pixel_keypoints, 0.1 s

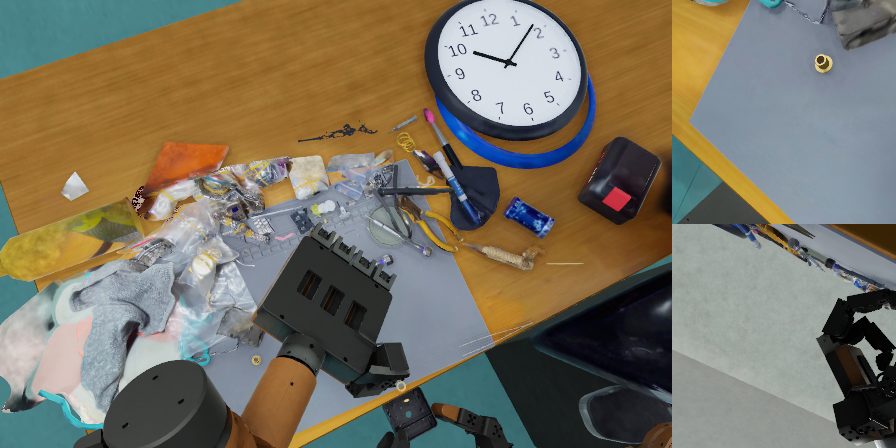R 113 263 735, -45 -89 7, 79 -36 50, 49, tips -92 -72 150, -116 -136 143, -77 -139 150, -37 -91 43, -18 -109 36. L -1 147 739, -21 60 77, -21 -80 56, 33, tips -95 78 145, -93 108 138, -71 128 140, -37 90 42, -18 109 35. Camera 760, 10 -30 -95

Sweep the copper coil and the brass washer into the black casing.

R627892500567818501602779498t500500500i500500500m501501500r500500499l500500500 L530607498502651496511700499t500500499i500500500m500500500r500500500l500500500
